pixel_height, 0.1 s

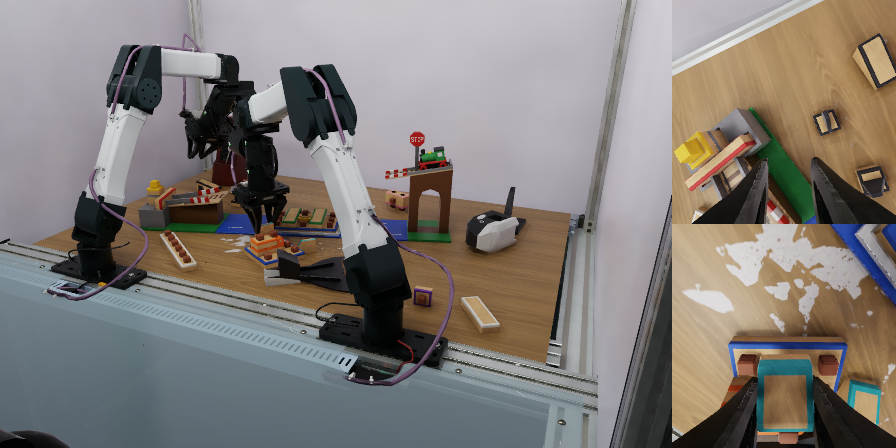R -156 444 1112, 1 100 0, 81 0 59, 31. L -355 352 1376, -48 85 22, 67 20 72, 27. Camera 503, 0 37 93, 100 0 0

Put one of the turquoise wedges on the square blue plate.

R266229054499502499487 L197154151500500500501
